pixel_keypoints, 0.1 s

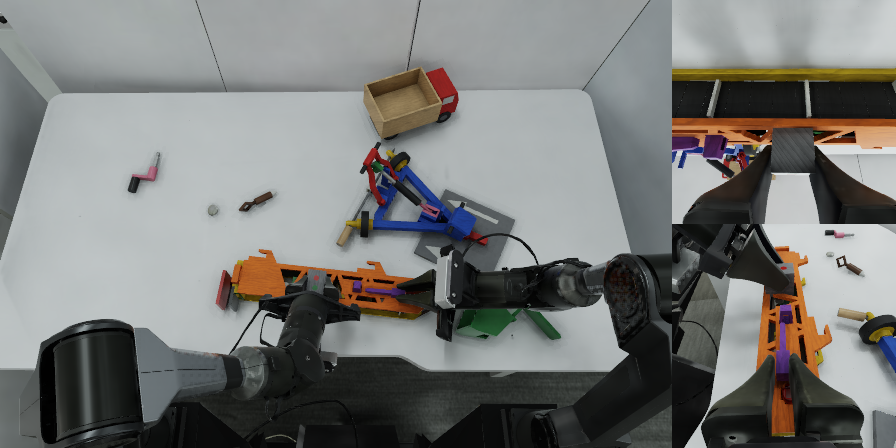R 113 114 793, -85 10 51, 14 -90 41, 11. L -34 101 798, 10 -38 92, -99 -10 6, 30. Camera 847, -2 -40 -92

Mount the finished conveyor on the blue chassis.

R637592502566606505566589499 L469652500474589499486592501
